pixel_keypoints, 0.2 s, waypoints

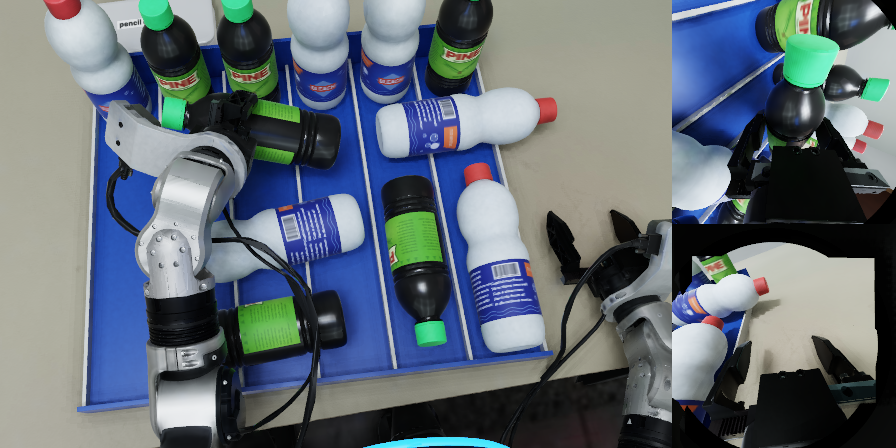R 295 -6 696, -19 -79 59, 96 -3 28, 83. L -102 -107 643, 10 -50 86, 27 -82 -51, 63. Camera 675, 0 -36 -93

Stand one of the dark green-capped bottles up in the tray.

L388424486432303477415346455
